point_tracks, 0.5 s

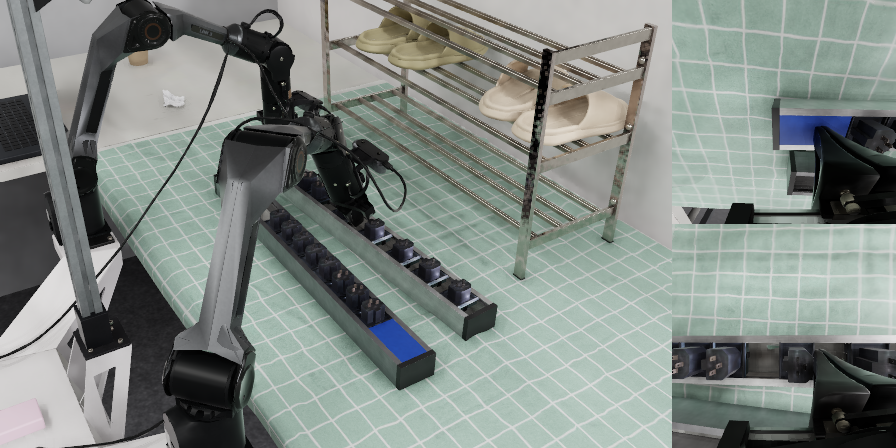R 37 -10 1365, 28 63 73, 58 49 -65, 0. L -112 -134 1533, 1 83 56, 57 45 -68, 0. Camera 777, 0 -84 -54
0: (338.4, 173.2, 1.278)
1: (353.4, 215.6, 1.371)
2: (360.0, 221.0, 1.358)
10: (278.0, 103.7, 1.466)
11: (283.4, 160.0, 1.526)
12: (278.2, 156.1, 1.540)

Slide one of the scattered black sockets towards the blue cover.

0: (311.9, 161.7, 1.318)
1: (332.5, 200.3, 1.414)
2: (338.7, 205.4, 1.401)
10: (275.4, 116.4, 1.477)
11: (276.5, 172.9, 1.533)
12: (271.4, 168.9, 1.546)
